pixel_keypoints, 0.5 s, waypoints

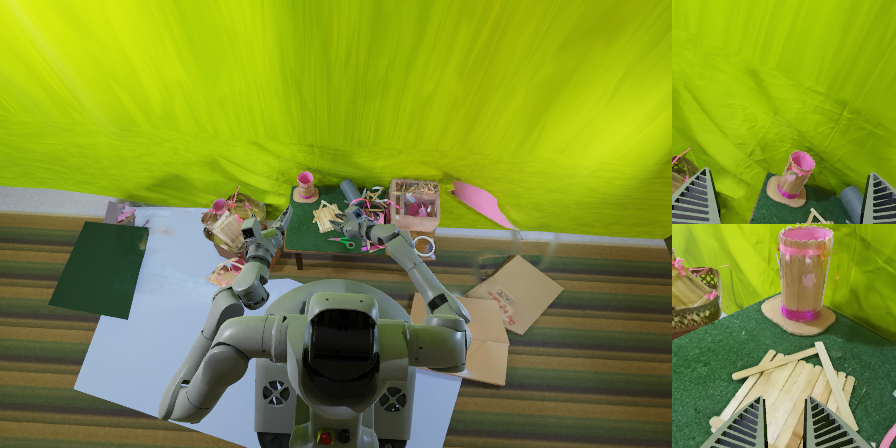R -7 -20 1523, -59 -20 78, 70 -62 37, 30. L -211 -37 1194, 3 -61 79, 95 -22 -20, 119. Camera 1366, 2 -49 -87

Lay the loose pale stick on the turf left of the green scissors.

R510475539489471536495463533
